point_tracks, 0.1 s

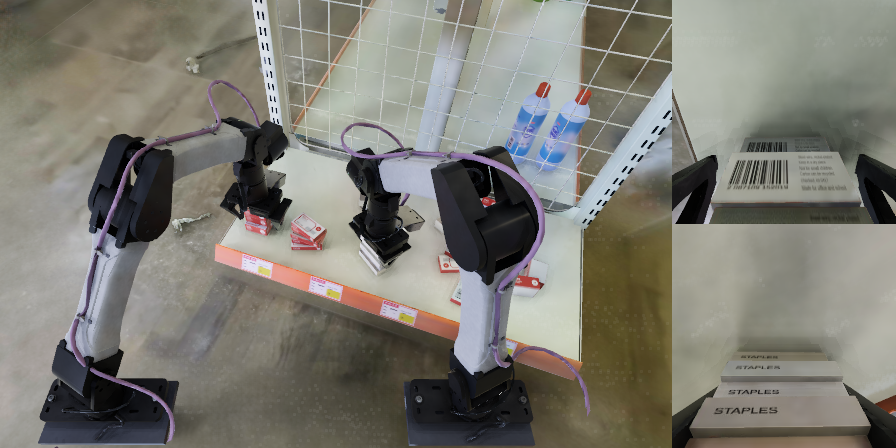R 87 60 900, 0 62 79, 57 64 -51, 67. L -173 -9 967, -1 61 79, 94 27 -20, 89. Camera 789, 0 -60 -80
0: (381.8, 216.4, 0.805)
1: (364.8, 238.6, 0.922)
2: (390.2, 266.4, 0.878)
10: (252.4, 183.7, 0.872)
11: (282.2, 226.5, 0.956)
12: (238.5, 213.8, 0.978)

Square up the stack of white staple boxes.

0: (381.2, 216.7, 0.807)
1: (360.7, 234.4, 0.930)
2: (392.2, 270.2, 0.875)
10: (252.1, 182.6, 0.870)
11: (282.3, 225.2, 0.955)
12: (238.4, 212.5, 0.976)
